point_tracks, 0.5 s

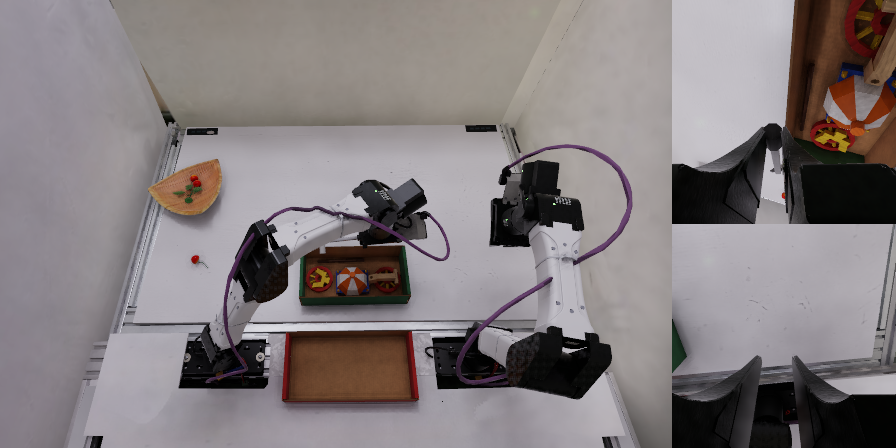R 377 38 858, 7 9 99, 100 6 -8, 29. L 75 32 946, 10 24 97, 7 97 -25, 15. Camera 937, -1 -51 -86
0: (520.6, 237.6, 0.739)
1: (487.9, 239.7, 0.860)
2: (509.7, 241.0, 0.856)
10: (364.3, 225.7, 0.830)
11: (366.0, 243.4, 0.942)
12: (364.8, 230.1, 0.950)

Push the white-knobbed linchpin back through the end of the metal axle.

0: (517.6, 243.5, 0.747)
1: (483.7, 249.9, 0.866)
2: (505.3, 250.9, 0.864)
10: (373.2, 235.1, 0.822)
11: (372.2, 250.0, 0.935)
12: (371.4, 242.3, 0.940)
